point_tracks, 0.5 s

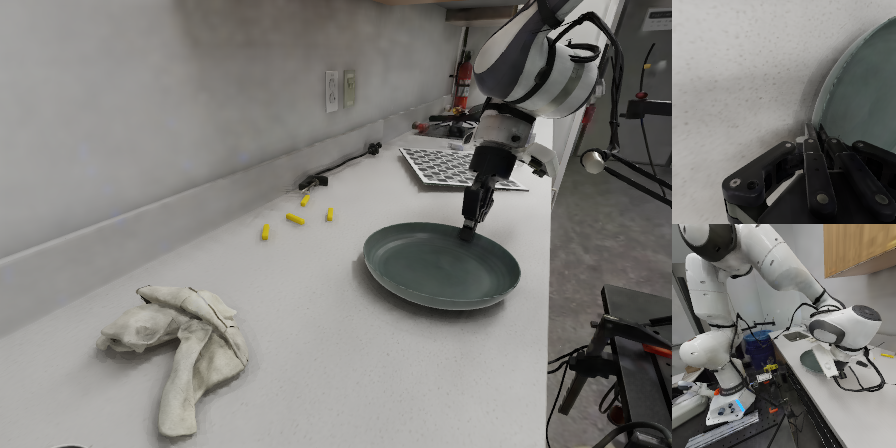R 252 19 634, -29 95 10, -58 -9 -81, 6. Camera 335, 0 -89 -45
0: (488.3, 173.7, 0.622)
1: (469.0, 234.6, 0.644)
2: (465.6, 233.7, 0.623)

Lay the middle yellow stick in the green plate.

0: (489.5, 173.2, 0.620)
1: (472.1, 234.9, 0.655)
2: (464.5, 232.8, 0.608)
